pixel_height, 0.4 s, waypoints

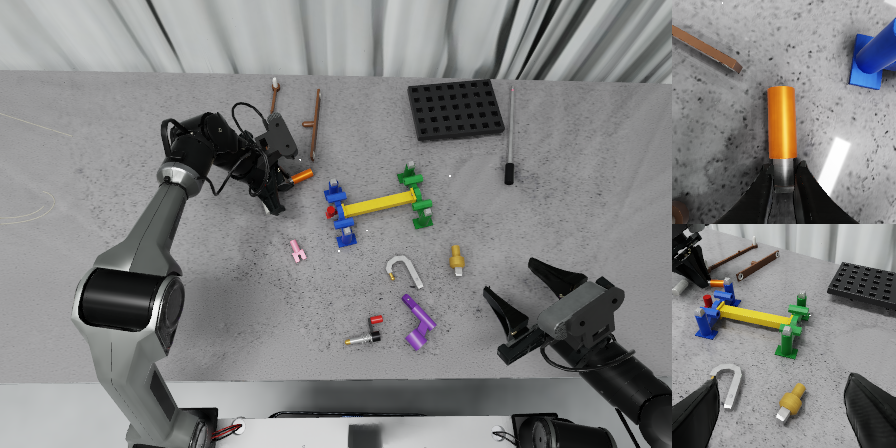R 244 576 146, -47 39 79, 85 -4 52, 68. L -94 724 373, 47 87 17, 42 -5 -91, 11. Camera 740, 0 93 37, 100 0 0

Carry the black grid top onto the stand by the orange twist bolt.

R504253192476507526495 L282170062509495498489
